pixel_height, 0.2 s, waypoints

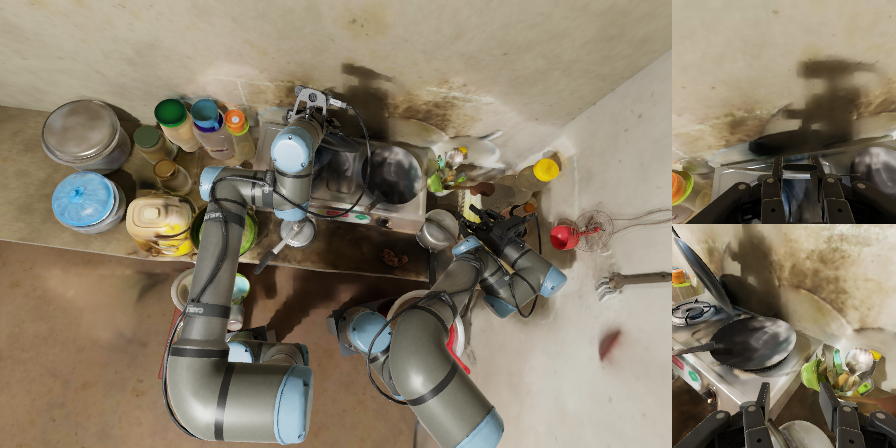R 502 923 315, -41 47 78, 88 -1 47, 50. L 34 755 513, 21 66 72, 96 0 -28, 30. Camera 1222, 10 96 27, 99 -10 0

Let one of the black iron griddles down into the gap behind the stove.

R465212299500500500500 L325097498499493500470
